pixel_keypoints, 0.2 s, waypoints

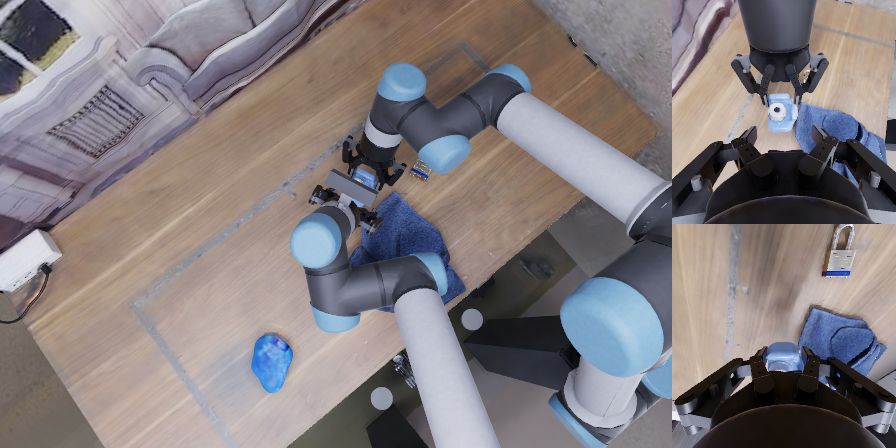R 65 -99 1093, -17 49 86, 88 47 -9, 53. L 34 -43 1034, 23 -25 94, 88 47 -10, 85. Camera 1176, 0 -20 -98

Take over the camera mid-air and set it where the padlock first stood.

R543382499523427498535437501 L505484512541483510494447511
